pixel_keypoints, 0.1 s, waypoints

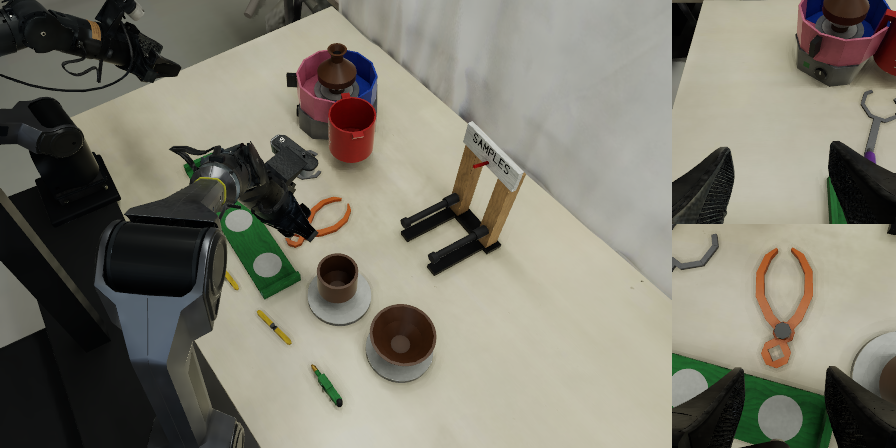R -76 -15 925, 23 24 94, 73 60 -34, 50. L -302 -289 995, 58 0 81, 61 66 -44, 60. Camera 870, 1 -57 -82

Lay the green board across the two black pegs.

R418487484434503485460541483 L266226499339270501319236498
